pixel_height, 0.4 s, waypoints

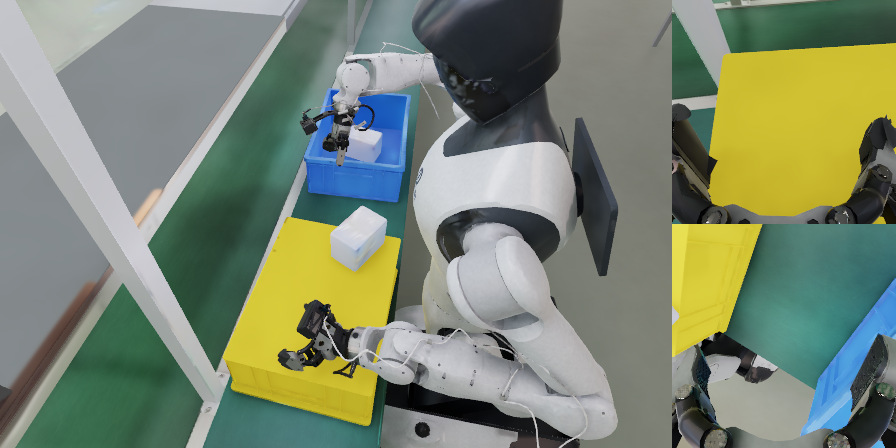R -5 791 983, -22 91 -36, -24 31 92, 119. L -96 827 426, -91 27 32, 33 -1 94, 120. Camera 1042, 0 74 67, 100 0 0

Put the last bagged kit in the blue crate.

R335185288504461504501
